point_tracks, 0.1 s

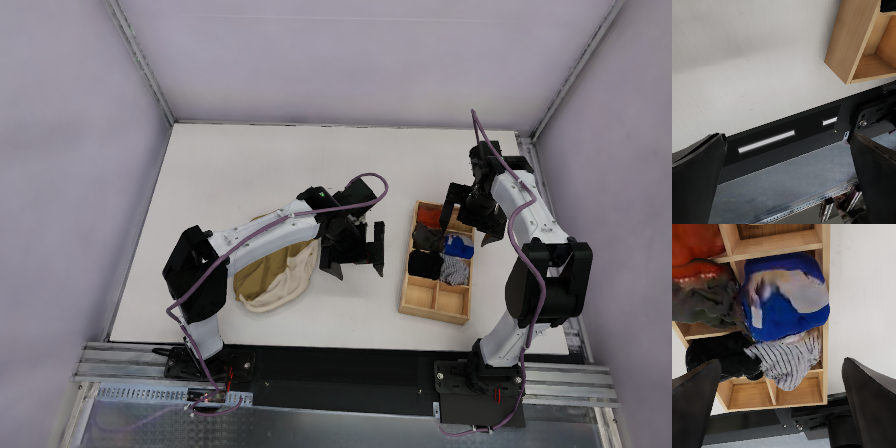R 309 24 963, 4 38 92, 94 29 -16, 87. L 56 101 910, 36 42 83, 93 -11 -35, 87. Camera 973, 0 -50 -87
0: (478.9, 214.0, 0.852)
1: (442.4, 227.5, 0.972)
2: (486.7, 240.8, 0.954)
10: (342.0, 249.1, 0.811)
11: (383.5, 266.8, 0.892)
12: (338.6, 270.3, 0.929)

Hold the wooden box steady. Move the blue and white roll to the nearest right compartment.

0: (479.8, 209.4, 0.859)
1: (442.4, 227.5, 0.974)
2: (486.9, 238.4, 0.960)
10: (358.4, 248.6, 0.820)
11: (400.6, 270.8, 0.890)
12: (356.2, 272.1, 0.936)
